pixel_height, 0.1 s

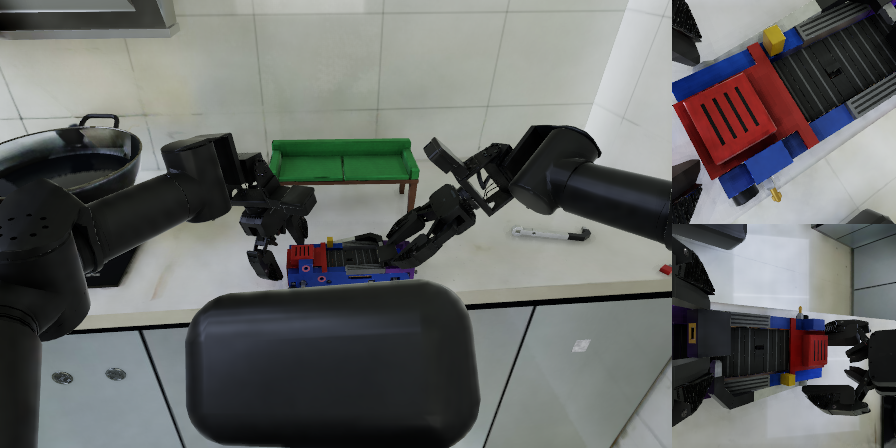R 110 487 635, -73 68 -5, -7 0 100, 43. L -88 546 672, 32 94 11, -42 25 -87, 79. Camera 562, 0 55 83, 100 0 0

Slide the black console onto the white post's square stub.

R394252072500500500457 L293264016500500500501
